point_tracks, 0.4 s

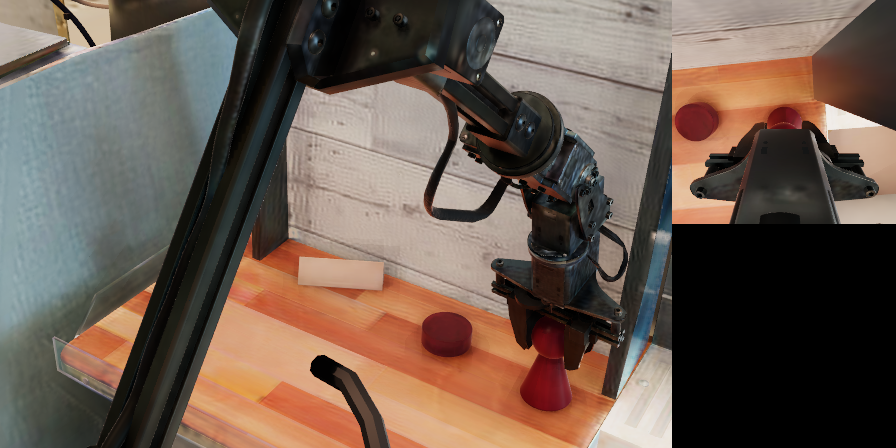R 160 84 709, 14 73 67, 77 34 -53, 30. Camera 501, 0 -85 -53
0: (556.5, 217.7, 0.629)
1: (524.1, 324.7, 0.723)
2: (585.9, 352.6, 0.696)

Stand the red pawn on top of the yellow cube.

0: (495.9, 122.5, 0.611)
1: (475.2, 246.6, 0.702)
2: (522.3, 263.1, 0.685)
